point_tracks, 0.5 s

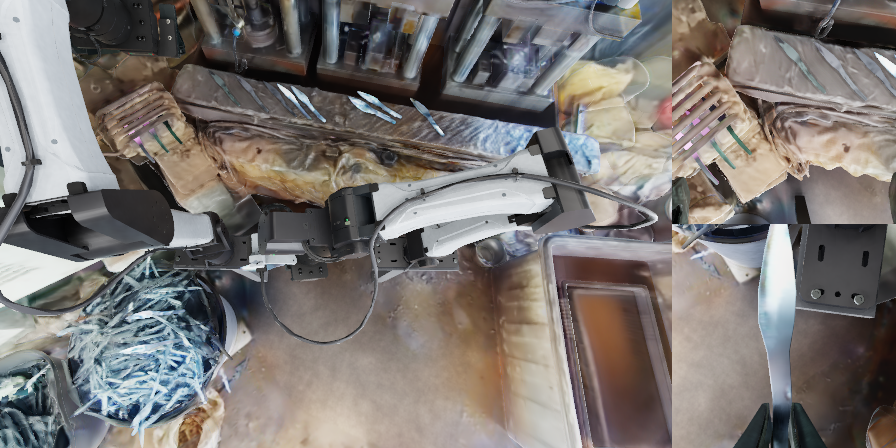R -88 73 586, -45 34 83, -15 -94 30, 11. L -301 -286 472, -6 -23 97, 100 0 7, 98. Camera 1216, 5 -28 -96
0: (315.2, 244.1, 0.486)
1: (292.4, 268.9, 0.581)
2: (290.7, 253.5, 0.590)
10: (91.2, 9.2, 0.355)
11: (185.2, 46.2, 0.476)
12: (108.0, 42.9, 0.468)

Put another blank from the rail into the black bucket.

0: (248.8, 305.2, 0.470)
1: (230.0, 322.7, 0.557)
2: (227.4, 312.3, 0.562)
10: (91.2, 9.2, 0.355)
11: (185.2, 46.2, 0.476)
12: (107.9, 42.9, 0.468)
